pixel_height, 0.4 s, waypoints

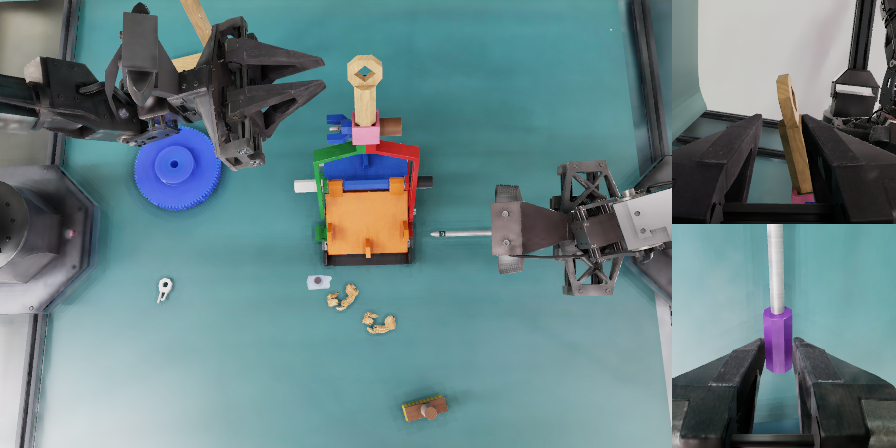R 255 738 157, 0 99 17, -2 -17 98, 14. L -48 527 272, 97 -22 12, 10 -11 -99, 20. Camera 792, -4 97 22, 100 5 0

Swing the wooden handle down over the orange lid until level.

R562230054500500500486 L326074266475506495499
